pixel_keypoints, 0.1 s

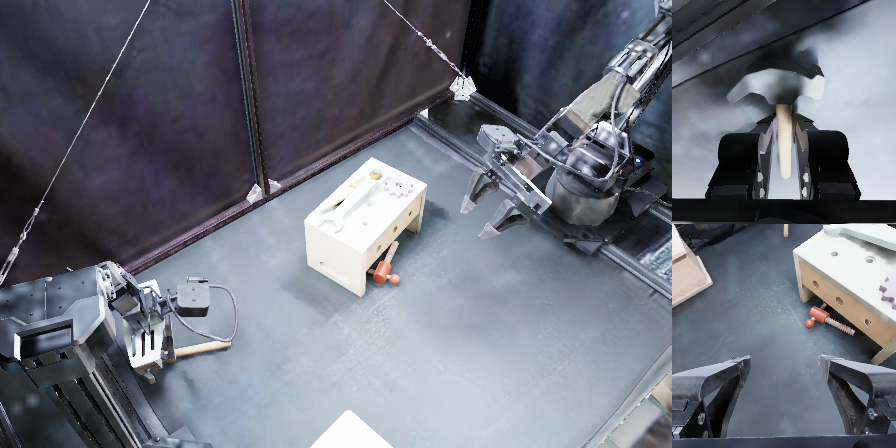R 232 -6 1015, -66 69 28, -26 -57 78, 63. L -275 216 1013, 24 61 75, -23 -72 66, 10. Camera 906, 0 -67 -74

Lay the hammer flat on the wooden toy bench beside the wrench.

R692417500650516500628474500 L300632488336678486337694492
